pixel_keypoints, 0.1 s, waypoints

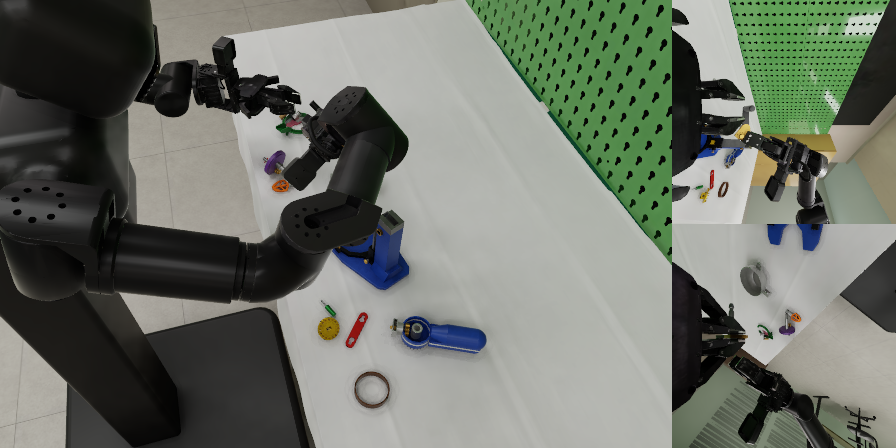R -50 -191 1147, -32 -15 94, -69 -64 -34, 5. L -96 -268 1200, 92 26 -31, -39 73 -56, 26. Camera 1050, 0 -61 -79

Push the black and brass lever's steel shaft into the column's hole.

R494366500481372500474363502 L411305500452330498463309501
